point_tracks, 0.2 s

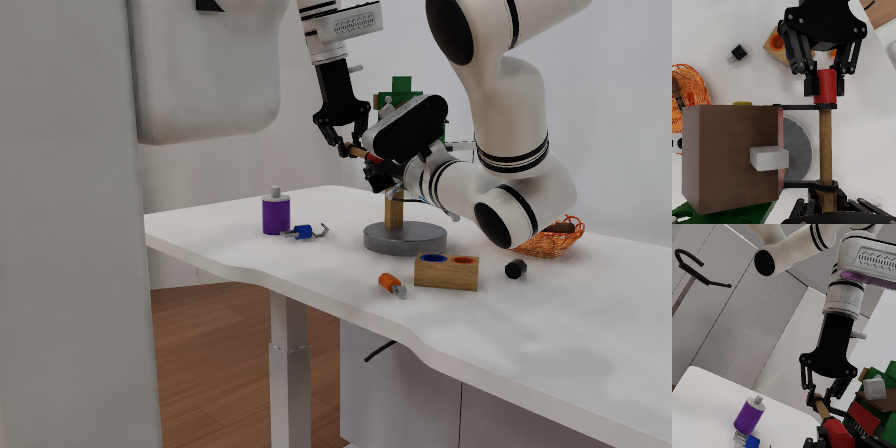R 63 -89 872, -34 -23 91, 80 -58 15, 22. L 21 -123 976, 23 92 32, -92 31 -25, 20. Camera 282, 0 -97 -24
0: (419.3, 174.3, 0.762)
1: (368.7, 169.8, 0.869)
2: (392.0, 153.2, 0.875)
10: (332.3, 71.0, 0.937)
11: (338.1, 150.1, 0.971)
12: (360.8, 143.0, 0.981)

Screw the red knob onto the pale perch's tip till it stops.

0: (418.2, 174.5, 0.762)
1: (373.1, 162.4, 0.869)
2: (386.1, 160.6, 0.875)
10: (332.3, 71.0, 0.937)
11: (343.8, 148.3, 0.974)
12: (355.2, 144.7, 0.979)
